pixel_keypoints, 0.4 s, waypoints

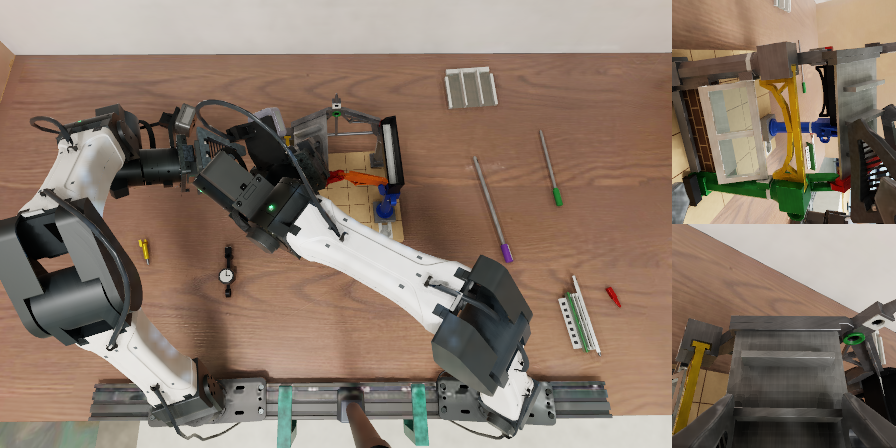R -52 -126 652, 23 -67 71, 86 -20 -47, 50. L -178 -109 693, 91 -13 39, 36 -23 -91, 90. Camera 784, 0 -33 -94

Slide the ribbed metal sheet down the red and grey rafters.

R444452500447398507490374494 L326417512403390508398424502
